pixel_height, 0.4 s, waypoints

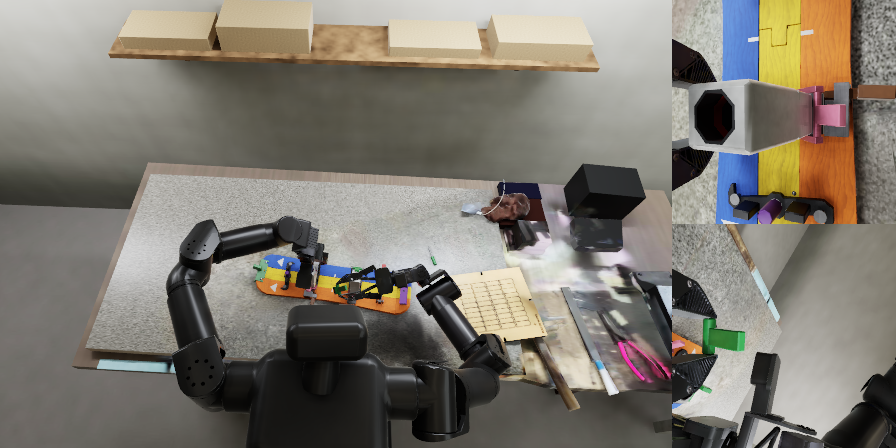R 15 1184 500, -98 16 -14, -20 -44 88, 32. L -75 1289 655, 4 96 27, -99 0 16, 43. Camera 1344, 0 85 53, 100 0 0

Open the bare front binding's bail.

R341289160500500500468 L313262054502498499457
